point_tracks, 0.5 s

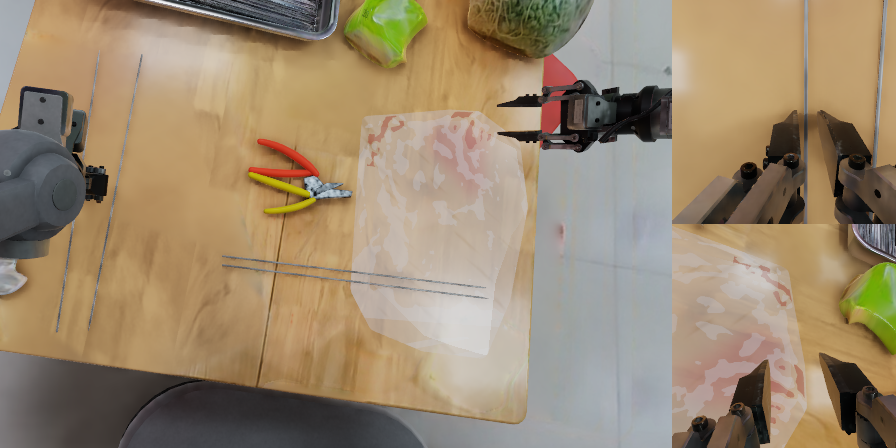R 236 -146 895, -81 -6 59, -6 -98 -18, 36. L -329 -60 824, -22 -11 97, 97 10 23, 14. Camera 848, 25 -25 -94
0: (595.2, 116.2, 0.825)
1: (505.5, 139.6, 0.900)
2: (505.1, 98.8, 0.890)
10: (61.5, 181.3, 0.708)
11: (93.7, 179.0, 0.828)
12: (65.5, 175.9, 0.820)

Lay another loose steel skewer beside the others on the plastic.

0: (595.2, 116.3, 0.825)
1: (505.5, 139.3, 0.900)
2: (505.1, 99.3, 0.890)
10: (61.5, 181.8, 0.711)
11: (88.0, 178.8, 0.830)
12: (71.5, 177.0, 0.825)
